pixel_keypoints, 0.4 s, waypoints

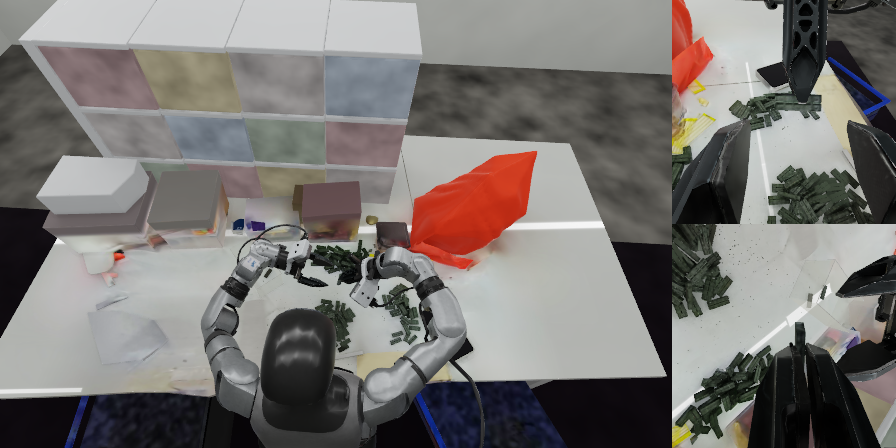R 18 141 936, -69 32 65, -69 -58 -44, 4. L -25 129 941, 94 32 13, -18 77 -61, 55. Camera 1073, 1 -56 -83

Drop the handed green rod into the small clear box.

R543562493507580490503576493 L448553500489595495495555500
